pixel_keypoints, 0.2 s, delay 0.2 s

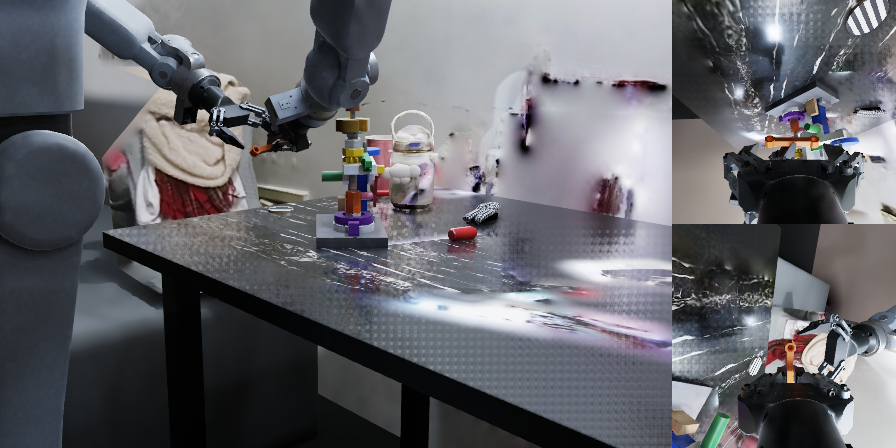R -118 -140 1349, -42 26 87, -40 -91 8, 10. L -132 -146 1357, 67 59 -45, 68 -24 70, 97. Camera 304, 0 -98 -22

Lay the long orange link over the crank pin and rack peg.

R460348500438393500433378500 L384323506447366508397382505
